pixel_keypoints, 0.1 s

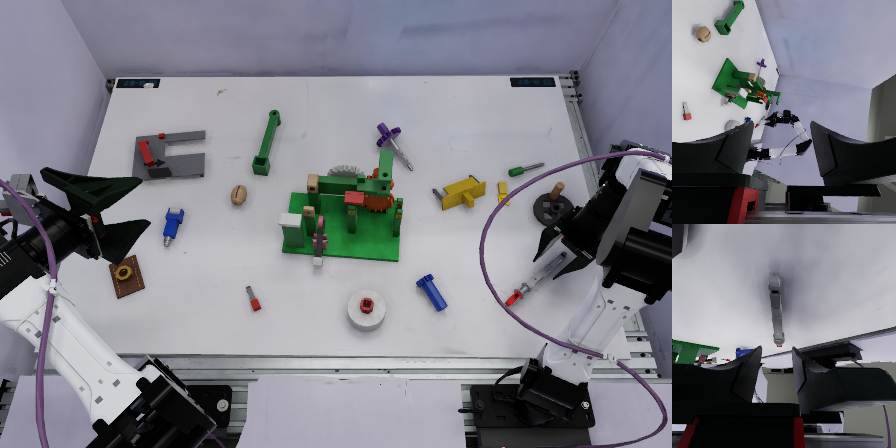R 406 76 980, -23 63 74, 62 68 -39, 43. L -291 -30 742, 46 -60 65, 13 -68 -72, 83. Camera 955, -2 -48 -88

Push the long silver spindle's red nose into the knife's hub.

R749500500700543499724576502 L233549500294428497305506502
